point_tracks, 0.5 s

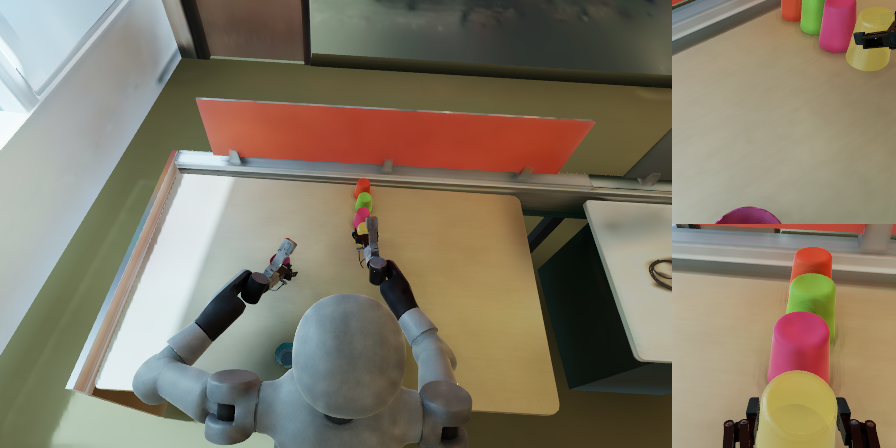R 114 29 1506, -11 -53 84, 99 -7 8, 61. L -176 157 1391, 29 -16 94, 83 54 -16, 2. Camera 1344, 3 -54 -84
0: (370.1, 249.0, 1.405)
1: (354.4, 232.1, 1.503)
2: (374.5, 230.5, 1.510)
10: (273.7, 276.1, 1.277)
11: (290.6, 268.2, 1.389)
12: (285.7, 264.9, 1.392)

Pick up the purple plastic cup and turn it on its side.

0: (369.4, 249.1, 1.404)
1: (355.5, 232.0, 1.502)
2: (372.0, 230.7, 1.508)
10: (273.7, 274.0, 1.265)
11: (290.4, 266.2, 1.377)
12: (286.0, 263.2, 1.380)
